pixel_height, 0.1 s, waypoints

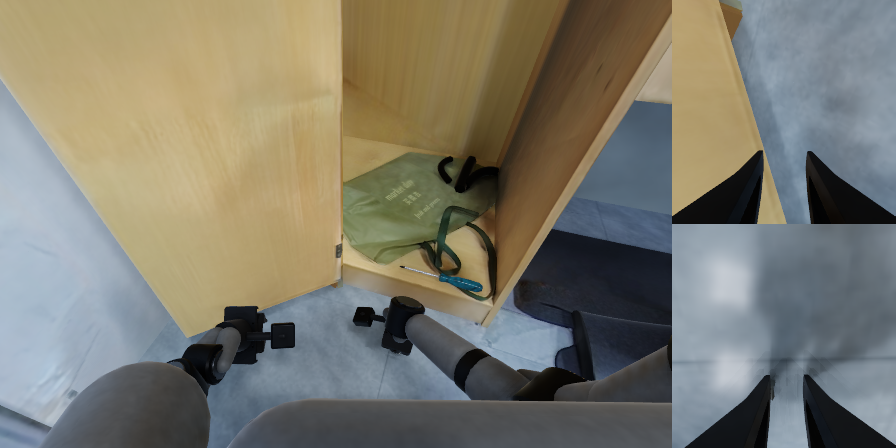R 138 796 364, -1 100 1, 34 -1 94, 20. L -163 647 335, 25 80 55, 2 56 -83, 27. Base. Camera 814, -1 71 70, 100 1 0

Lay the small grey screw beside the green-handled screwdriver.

R396353012499500500499 L262328167500500499502 B500500497
